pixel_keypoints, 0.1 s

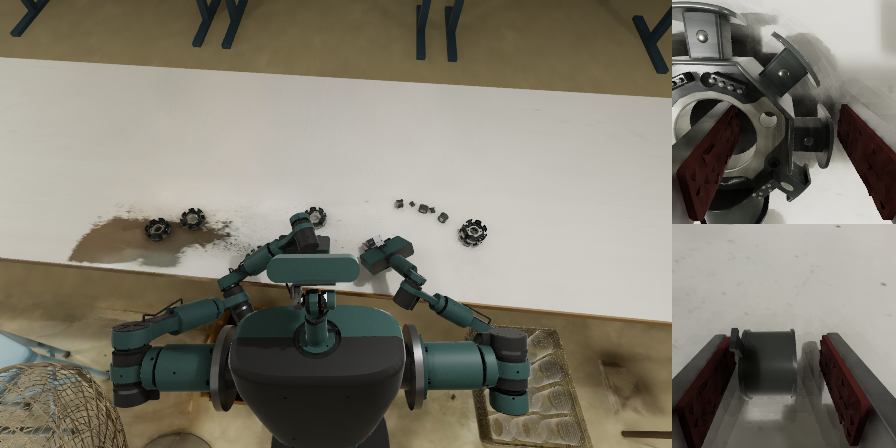R 120 65 1256, -37 -29 88, 88 -43 22, 39. L -94 123 1233, 1 48 88, -100 -3 3, 44. Camera 1155, -1 -48 -88

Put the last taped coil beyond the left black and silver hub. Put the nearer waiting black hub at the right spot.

R552548500527535499543522501 L469532500464554500481555500
